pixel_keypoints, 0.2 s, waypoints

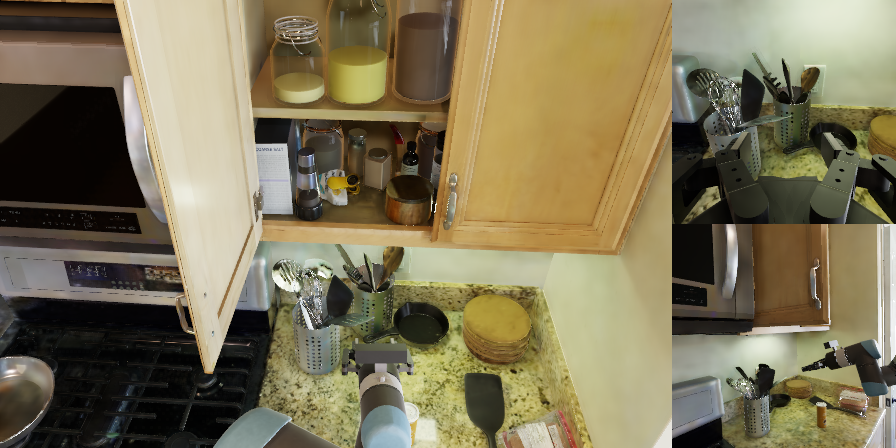R 79 249 1092, 0 -29 96, 100 0 0, 63. Camera 1166, 0 -80 -60

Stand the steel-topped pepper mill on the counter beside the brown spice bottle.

R539672483502634477545625490
